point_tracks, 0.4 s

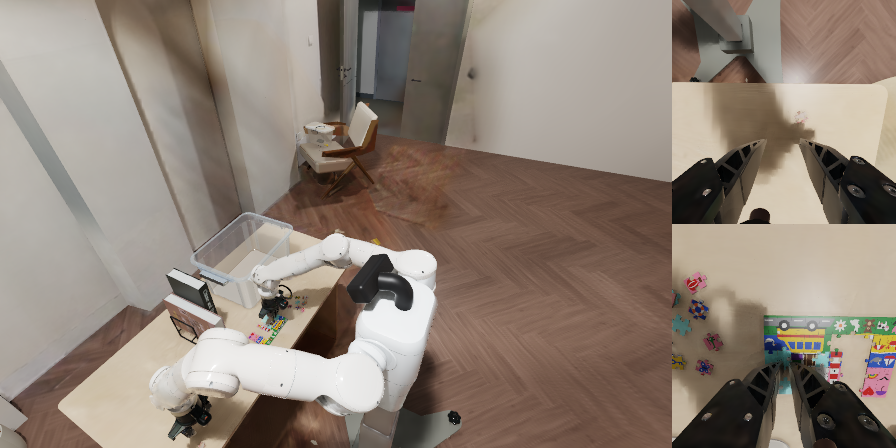R -265 399 1373, 0 78 62, -45 56 -70, 13. L -427 621 991, 0 79 61, -45 55 -71, 39. Camera 1169, 0 -79 -61
0: (270.8, 298.9, 1.298)
1: (276.7, 313.7, 1.384)
2: (272.2, 319.6, 1.361)
10: (187.8, 406.6, 0.917)
11: (191.5, 433.3, 0.970)
12: (205.8, 414.5, 1.011)

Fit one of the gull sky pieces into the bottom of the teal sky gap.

0: (270.6, 298.5, 1.297)
1: (276.1, 313.9, 1.382)
2: (272.0, 319.1, 1.360)
10: (187.8, 406.6, 0.917)
11: (191.4, 433.4, 0.969)
12: (205.9, 414.4, 1.012)
